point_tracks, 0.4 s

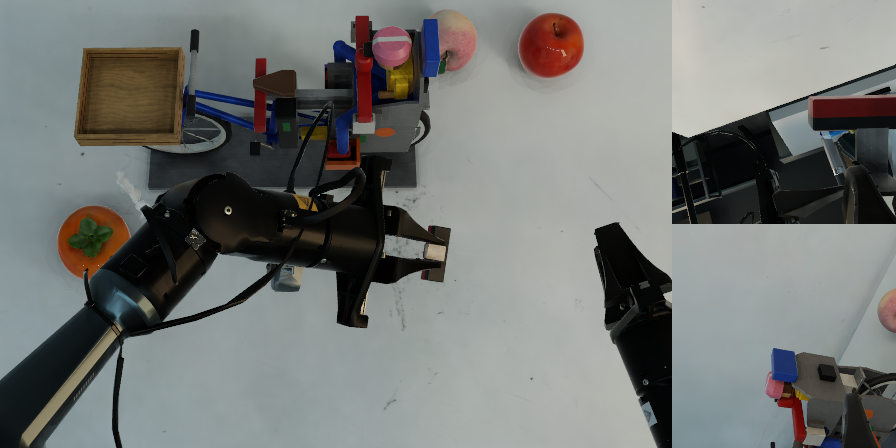R 243 20 727, -23 -86 46, 28 39 87, 31. L 80 24 745, 81 14 57, 15 -99 2, 13. Camera 934, 0 -34 -94
0: (669.6, 376.2, 0.672)
1: (613.7, 236.0, 0.705)
2: (613.1, 257.7, 0.750)
10: (315.5, 233.6, 0.677)
11: (428.1, 232.6, 0.746)
12: (422.7, 269.1, 0.745)

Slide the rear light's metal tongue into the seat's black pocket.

0: (603.9, 376.8, 0.675)
1: (540.6, 239.0, 0.692)
2: (534.8, 256.1, 0.740)
10: (282.5, 216.3, 0.673)
11: (412.5, 211.7, 0.721)
12: (413.9, 234.2, 0.717)
